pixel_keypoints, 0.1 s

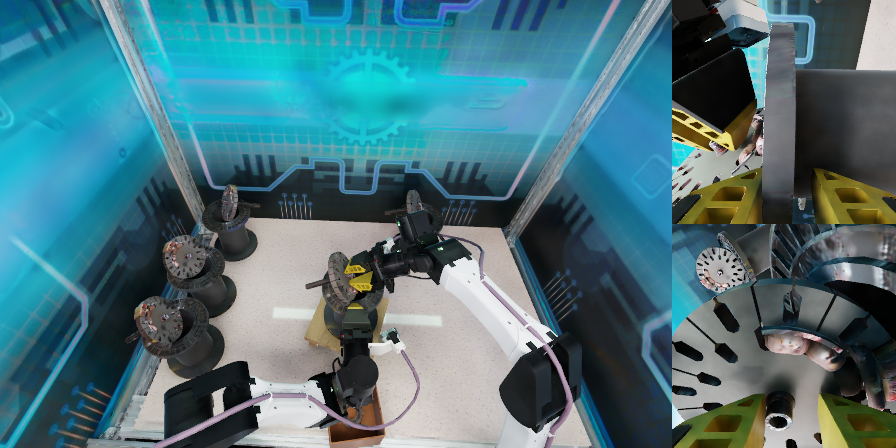R 36 122 734, -89 29 34, 39 88 26, 25. L 43 202 732, 0 -73 68, 1 68 73, 24. Camera 895, 1 -68 -73

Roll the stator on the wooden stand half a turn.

R590558484533556478540583489 L520707494515635499517620492
